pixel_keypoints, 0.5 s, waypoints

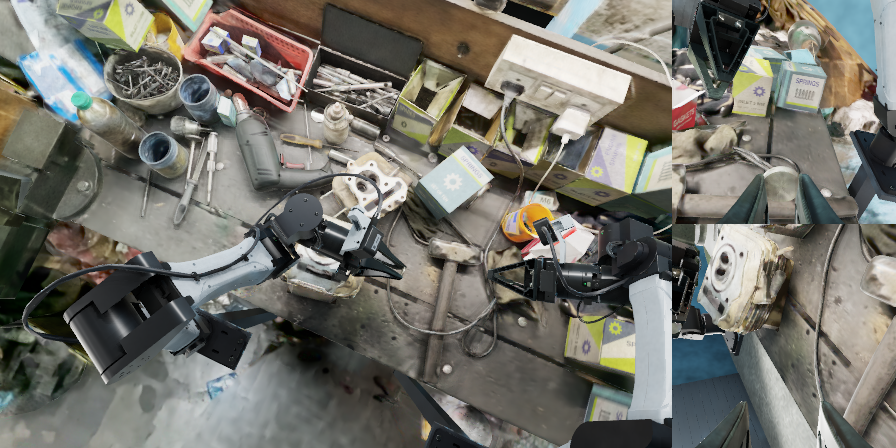R 279 86 664, -84 -4 54, 54 6 84, 34. L 100 75 646, 91 41 -4, -39 83 -40, 16. Camera 844, 0 -18 -98

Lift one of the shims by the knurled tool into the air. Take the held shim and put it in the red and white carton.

R720618517643590470639595472 L505532512569582510573566504
